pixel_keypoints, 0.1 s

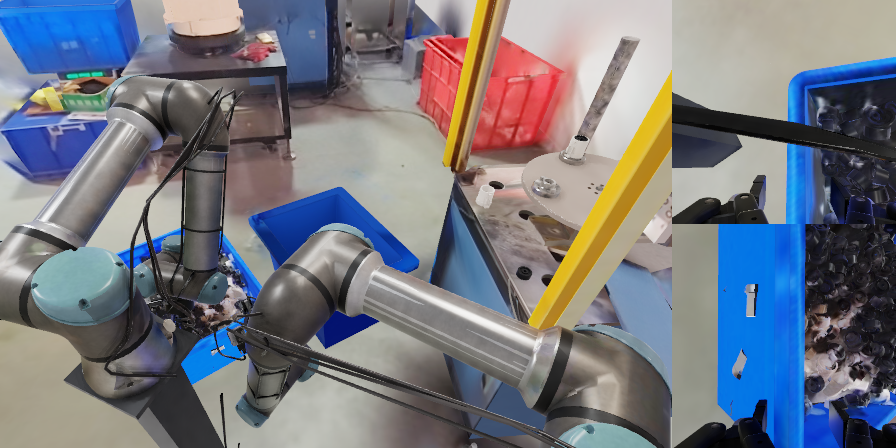R -270 294 1175, -41 16 90, -40 -91 -2, 55. L -444 339 1098, -11 93 35, -55 -35 75, 55. Camera 1236, 0 -75 -66

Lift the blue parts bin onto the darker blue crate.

R422644488419658489407621489 L345616491343660489349680494
